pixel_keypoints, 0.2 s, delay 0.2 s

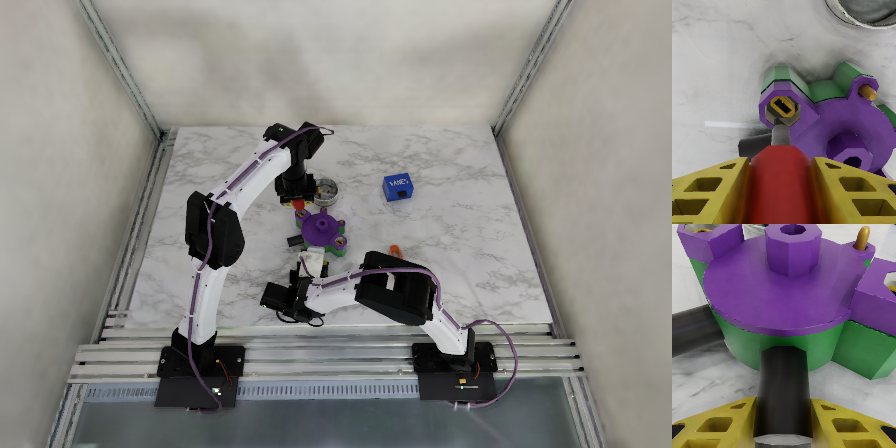R -57 103 1004, 12 -55 83, 99 12 -6, 26. L -100 -57 985, 0 48 88, 100 -8 4, 30. Camera 943, 1 -51 -86

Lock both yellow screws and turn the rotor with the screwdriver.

R471602500476555499483556501 L458428502467466501460467503
